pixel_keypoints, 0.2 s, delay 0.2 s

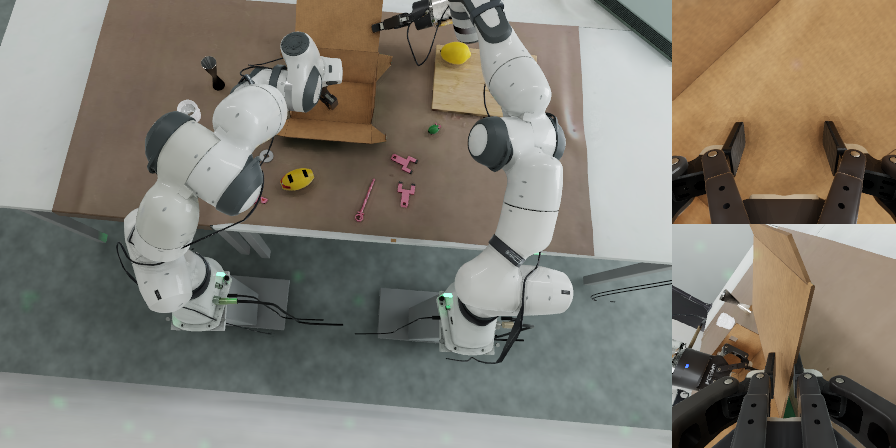R 123 -587 1246, -92 9 38, 31 -42 85, 18. L -41 -394 1320, 16 10 98, 70 69 -18, 65. Camera 1182, 1 -26 -97

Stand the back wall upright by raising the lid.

R580194475539220472539216463 L479293501498330500477302501
